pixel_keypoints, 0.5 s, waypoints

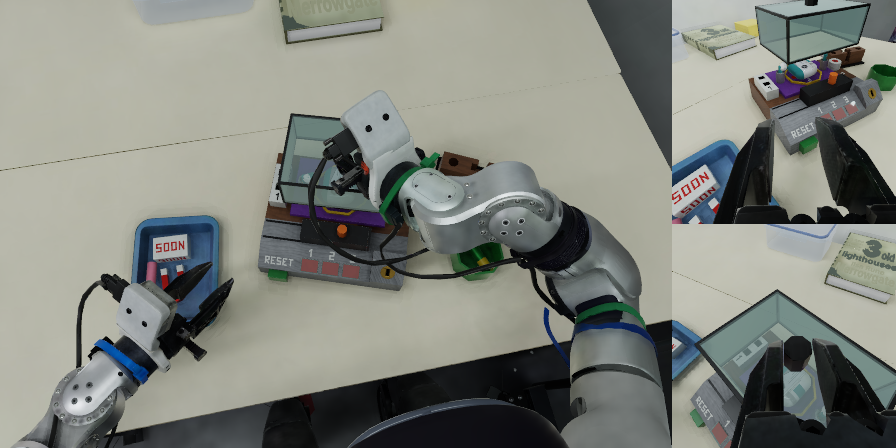R 7 -88 569, -52 -46 72, 79 -58 21, 18. L -138 62 575, 58 -64 51, 80 56 -21, 26. Camera 686, 0 -35 -94

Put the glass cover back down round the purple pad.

R572454528500394524514380517 L299701500395596501368565499
